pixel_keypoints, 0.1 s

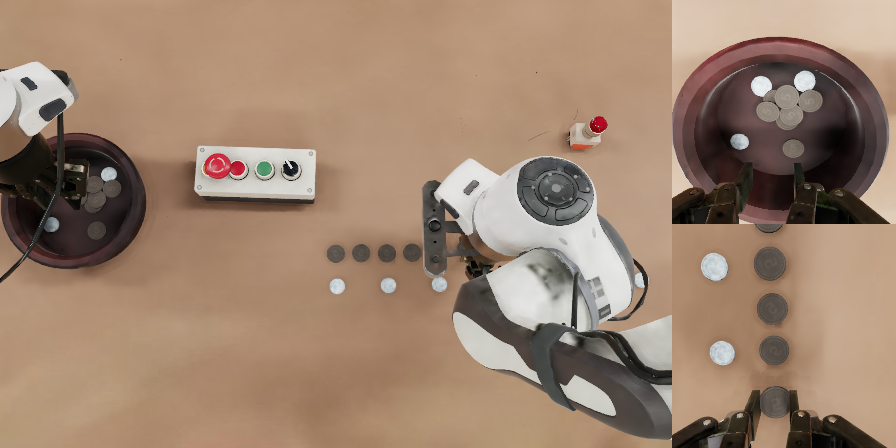R 201 37 870, -1 19 98, -1 -98 19, 28. L -385 -34 794, -2 40 92, 100 -1 3, 38. Camera 892, 2 -18 -98

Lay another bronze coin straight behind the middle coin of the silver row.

R653518496631547500631528494 L185403501250466502204467501
